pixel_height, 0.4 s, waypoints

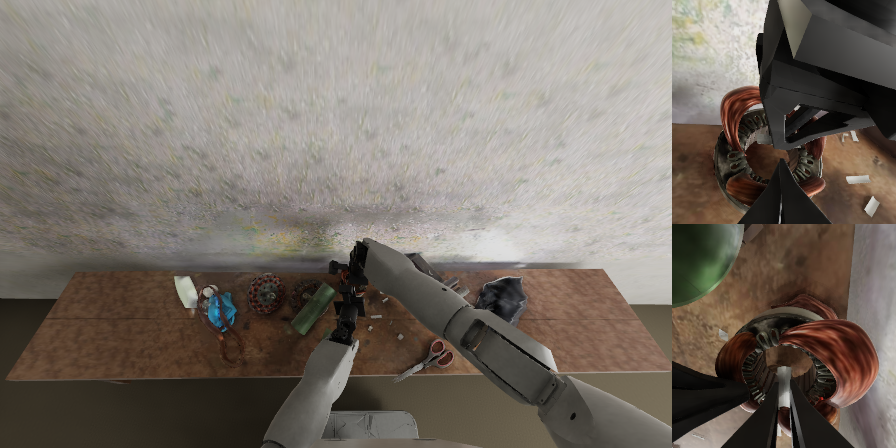R 73 891 411, -9 100 1, 7 0 100, 8. L 66 893 376, 21 34 92, 96 -24 -14, 0. Base. Camera 968, 0 80 60, 100 0 0

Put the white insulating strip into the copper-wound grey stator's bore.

R354281077500500501497 L354290076500500500500 B500500500
